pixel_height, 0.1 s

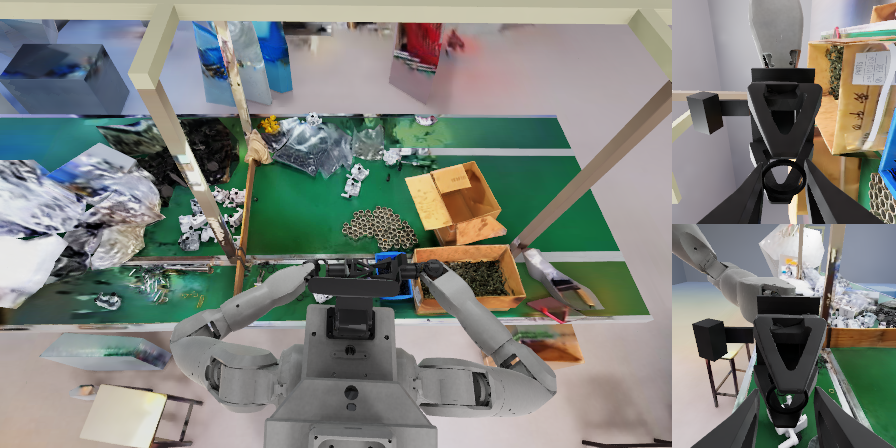R 156 1172 507, -100 0 -2, -2 0 100, 37. L 144 1173 507, 100 -1 0, 1 100 -1, 27. Camera 1422, 2 86 51, 100 -2 0

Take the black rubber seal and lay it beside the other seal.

R374272250500500500505 L369271250500500500492
